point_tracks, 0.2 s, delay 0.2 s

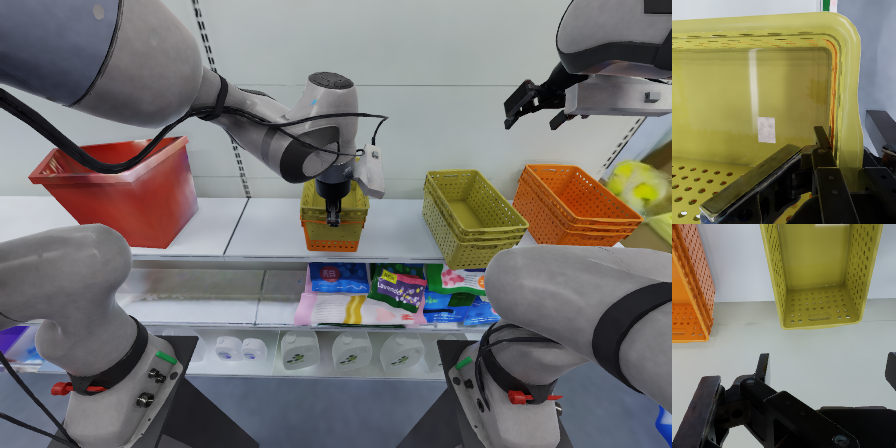R 394 -199 569, 1 32 95, -100 -2 2, 88. L -4 -7 686, 1 60 80, -2 80 -60, 8. Camera 638, -1 -73 -69
0: (575.6, 79.1, 0.455)
1: (555.1, 127.1, 0.568)
2: (501.7, 126.4, 0.570)
10: (333.5, 186.6, 0.590)
11: (334.3, 225.6, 0.677)
12: (334.6, 216.6, 0.694)

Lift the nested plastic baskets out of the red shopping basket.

10: (333.0, 188.1, 0.591)
11: (333.7, 225.6, 0.680)
12: (333.9, 219.1, 0.692)
